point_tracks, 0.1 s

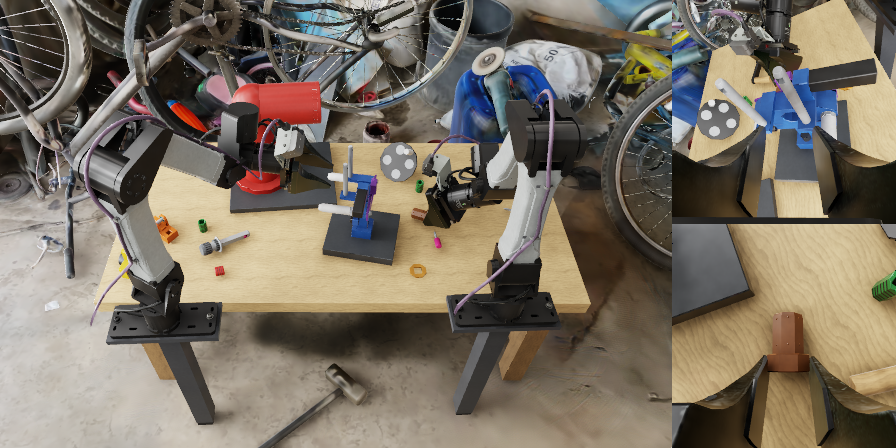R 223 -20 1314, -68 11 73, 52 -63 58, 34. L -20 -102 1130, 99 12 7, -9 93 -36, 41. Camera 1402, 0 -66 -75
0: (473.9, 208.6, 1.227)
1: (425.5, 222.5, 1.299)
2: (435.1, 208.4, 1.330)
10: (267.2, 166.1, 1.122)
11: (324.6, 187.3, 1.120)
12: (327.5, 160.6, 1.141)

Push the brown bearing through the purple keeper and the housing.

0: (475.4, 203.1, 1.207)
1: (429.0, 214.1, 1.287)
2: (432.4, 209.0, 1.299)
10: (267.2, 166.1, 1.122)
11: (324.6, 187.4, 1.119)
12: (327.5, 160.4, 1.141)
